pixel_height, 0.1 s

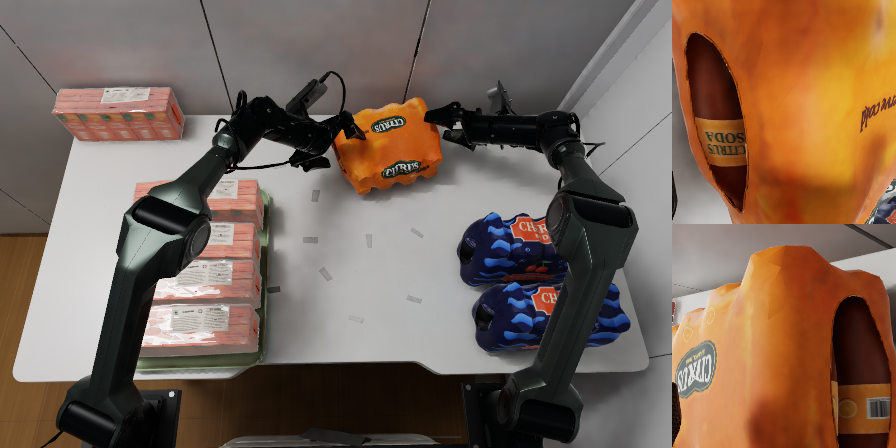R 239 762 564, -77 49 42, 58 80 14, 99. L 33 765 506, 68 70 21, 68 -71 20, 99. Camera 862, 2 92 40, 100 -2 0

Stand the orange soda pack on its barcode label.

R440126100500500500501 L344148095500500499501
